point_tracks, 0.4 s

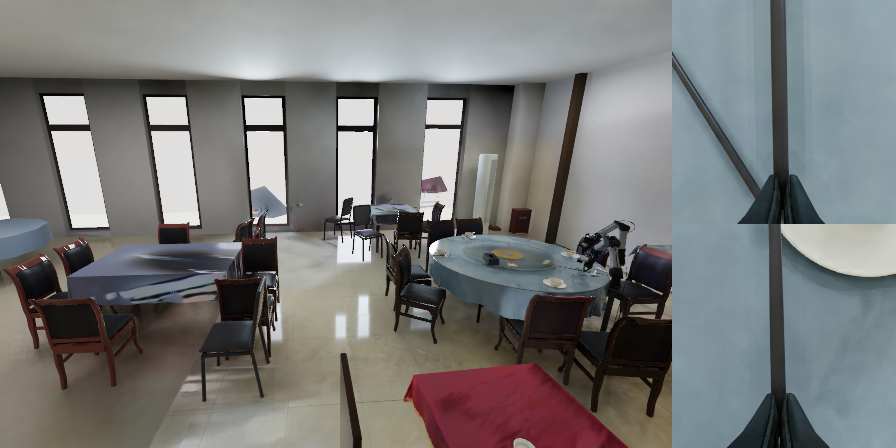R 2767 337 3479, -13 78 61, 93 -11 34, 6. L 2530 474 3163, -23 88 42, 69 -16 71, 6. Camera 1235, 0 -97 -25
0: (589.9, 246.2, 3.406)
1: (582.4, 254.3, 3.475)
2: (583.9, 253.9, 3.484)
10: (591.3, 260.7, 3.112)
11: (584.7, 270.2, 3.172)
12: (584.4, 270.9, 3.153)

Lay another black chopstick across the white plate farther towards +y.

0: (589.6, 239.7, 3.486)
1: (582.6, 247.4, 3.560)
2: (584.0, 247.3, 3.564)
10: (588.1, 259.2, 3.052)
11: (581.1, 269.0, 3.108)
12: (581.3, 269.6, 3.091)
